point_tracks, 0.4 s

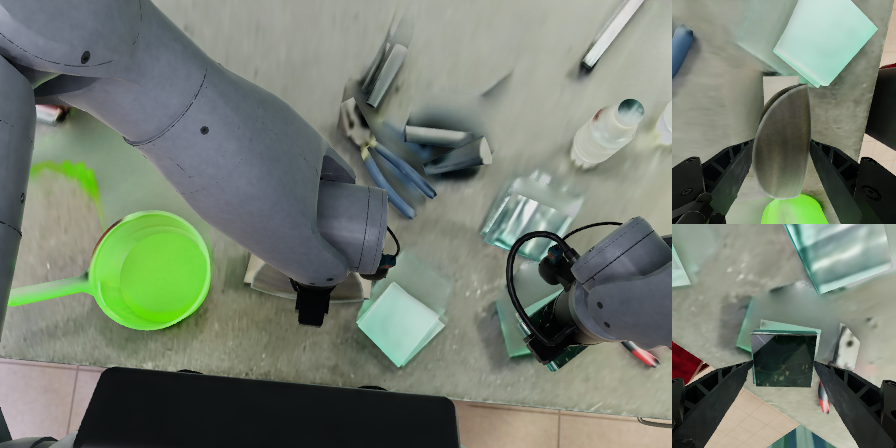R 273 123 857, 6 28 96, 81 -57 12, 69. L -32 61 870, -9 23 97, -12 96 -24, 56. Camera 903, 0 -19 -98
0: (594.0, 310.1, 0.742)
1: (536.2, 349.0, 0.852)
2: (593.4, 305.1, 0.862)
10: (314.9, 256.2, 0.754)
11: (305.1, 305.8, 0.861)
12: (313.2, 244.0, 0.879)

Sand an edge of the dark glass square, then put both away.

0: (592.9, 310.1, 0.743)
1: (549.1, 338.8, 0.855)
2: (579.5, 315.3, 0.861)
10: (314.3, 255.7, 0.754)
11: (306.5, 288.7, 0.866)
12: (310.4, 259.5, 0.875)
